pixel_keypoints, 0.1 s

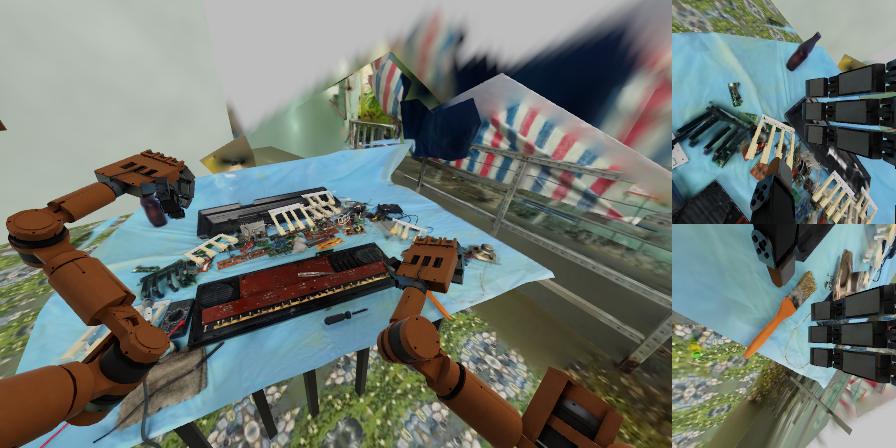R 262 184 698, 17 85 50, -98 18 2, 56, tips -133 -50 133, -156 -112 129, -134 -142 131, -110 -168 118. L -490 -43 707, -15 84 51, -60 -49 63, 51, tips -134 58 130, -145 117 129, -119 143 128, -95 167 116. Base. Camera 549, -1 -86 -50

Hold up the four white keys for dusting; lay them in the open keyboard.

R588543498597586498576592497t500500500i500500500m499499500r499499500 L334424500341473496345486504t500500500i500500500m501499500r501499500 B500500500
